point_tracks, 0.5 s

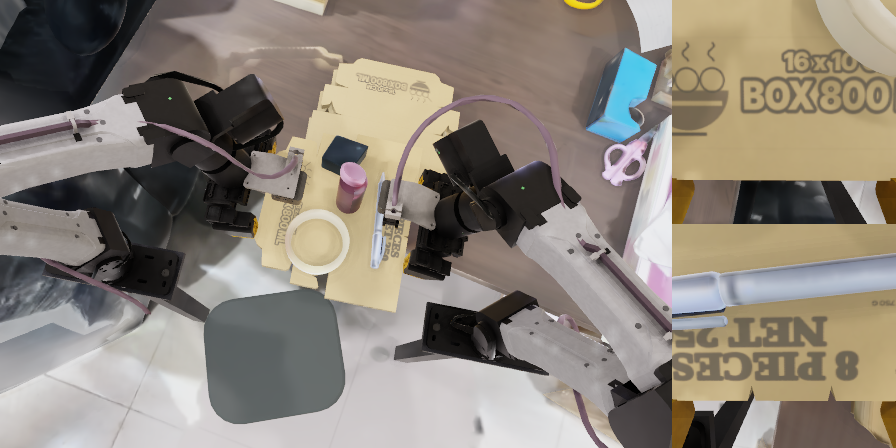R 120 9 785, -41 19 89, 20 -94 29, 94. L -114 -46 781, 28 32 90, -19 94 -28, 94. Camera 867, 6 -28 -96
0: (466.3, 212.9, 0.678)
1: (409.9, 266.2, 0.769)
2: (421.7, 194.7, 0.802)
10: (220.6, 157.7, 0.673)
11: (250.3, 229.0, 0.765)
12: (267.8, 158.2, 0.797)

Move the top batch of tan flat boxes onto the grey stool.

0: (439.0, 250.1, 0.642)
1: (371.4, 300.1, 0.722)
2: (386.2, 224.0, 0.760)
10: (203.1, 203.4, 0.634)
11: (247.2, 277.9, 0.714)
12: (265.9, 201.7, 0.752)
